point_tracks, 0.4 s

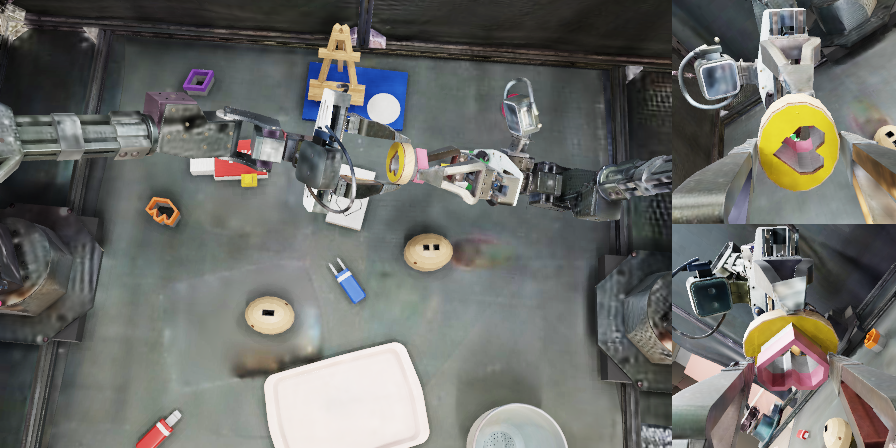R 108 -71 865, -96 -13 -25, -20 -29 94, 47. L 78 -79 856, 95 14 26, -21 95 25, 52. Camera 1015, 1 -25 -97
0: (502.8, 183.1, 0.895)
1: (427.9, 174.9, 0.834)
2: (411.6, 163.9, 0.897)
10: (306.7, 146.4, 0.824)
11: (391.0, 189.2, 0.865)
12: (403.8, 134.9, 0.847)

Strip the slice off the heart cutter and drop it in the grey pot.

0: (502.8, 183.5, 0.894)
1: (422.0, 171.5, 0.854)
2: (416.7, 167.8, 0.875)
10: (296.0, 143.5, 0.822)
11: (384.6, 170.6, 0.858)
12: (389.8, 147.6, 0.850)
